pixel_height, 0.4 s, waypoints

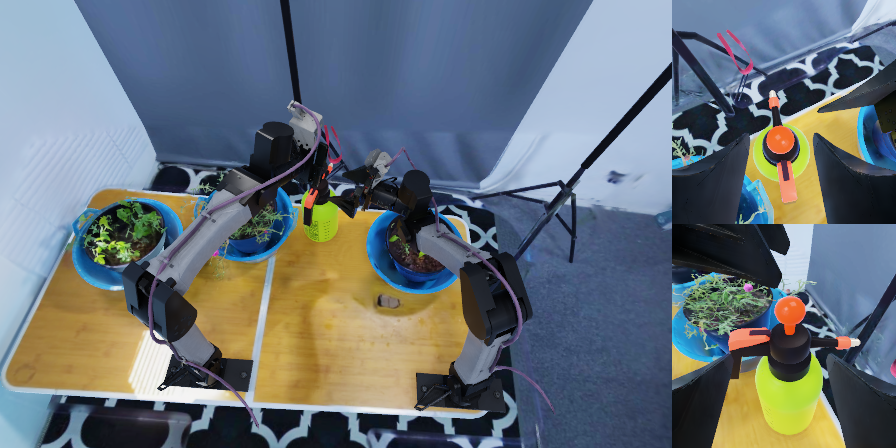R 18 723 554, -90 -5 43, 43 1 90, 82. L -43 660 579, 49 39 78, 85 -1 -53, 55. Camera 993, 1 85 52, 100 -1 0

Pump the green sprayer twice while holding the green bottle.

R341186262500503499501 L314159347503501499501
